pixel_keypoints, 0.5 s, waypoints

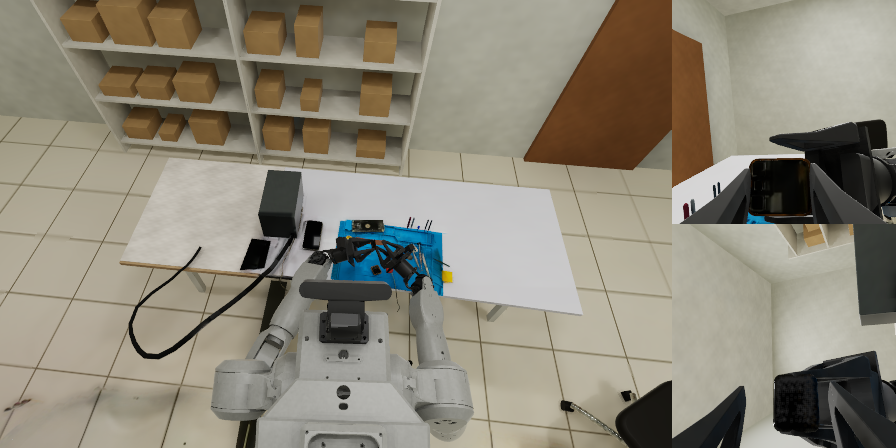R 170 82 1450, -71 -71 7, -41 49 77, 53. L 130 80 1441, 92 -29 -27, 13 86 -49, 36. Camera 1442, 1 -56 -83

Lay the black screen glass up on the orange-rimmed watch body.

R567566500549527503540538497 L505544499535539500533523496
